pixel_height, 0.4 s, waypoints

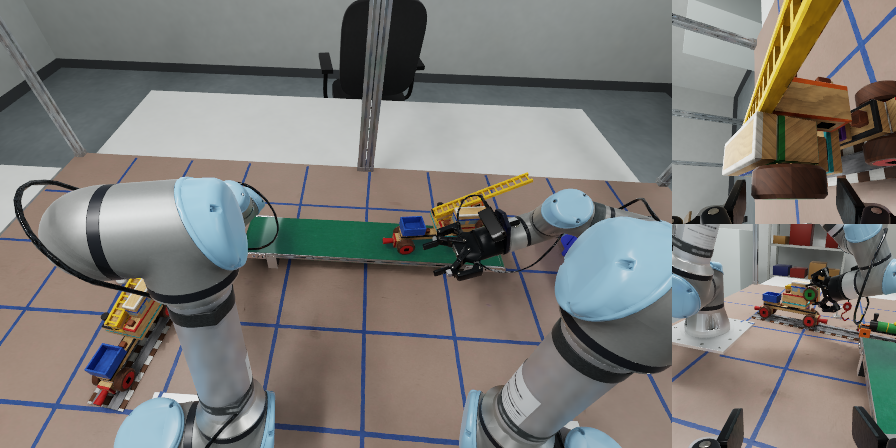R 235 675 500, -94 31 -16, -19 -8 98, 72. L -412 751 469, -65 38 -66, 9 90 42, 64. Camera 897, 1 74 67, 100 -1 0

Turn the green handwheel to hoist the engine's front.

R430260221500499500499 L165288145499500500460
